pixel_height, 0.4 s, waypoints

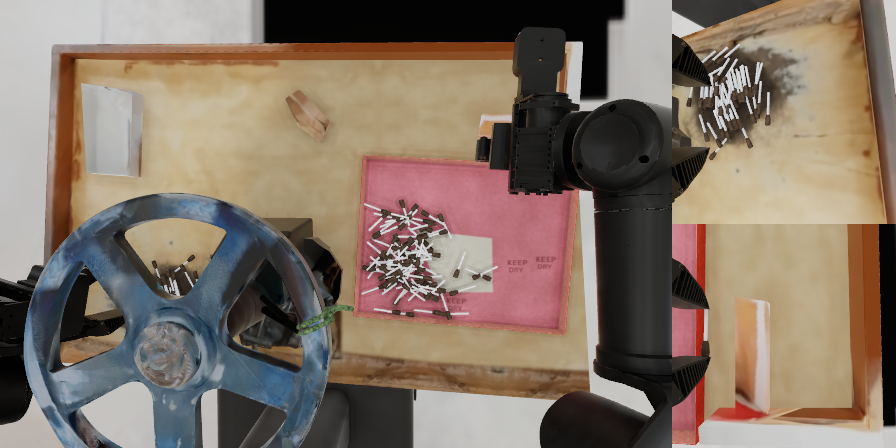R 146 821 81, 0 100 6, 100 0 -5, 39. L -387 780 -115, 25 97 -5, 19 0 98, 52. Camera 874, -11 99 -2, 99 11 0

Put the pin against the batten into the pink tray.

R499189053500500500494 L124294094500499500501
